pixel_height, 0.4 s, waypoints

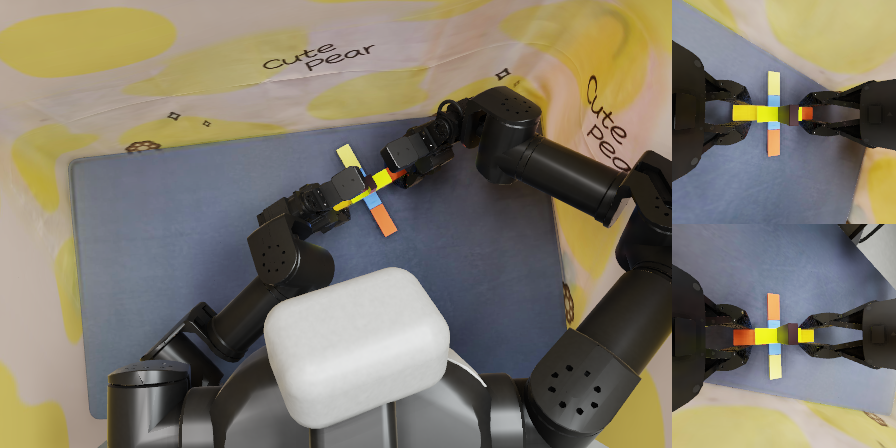R 111 1216 201, -38 90 -20, -47 0 88, 27. L 5 1216 143, 37 91 20, 47 0 -88, 27. Camera 1255, 0 100 8, 100 0 0

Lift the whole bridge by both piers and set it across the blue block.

R393172035500499500494 L341202035499499500494
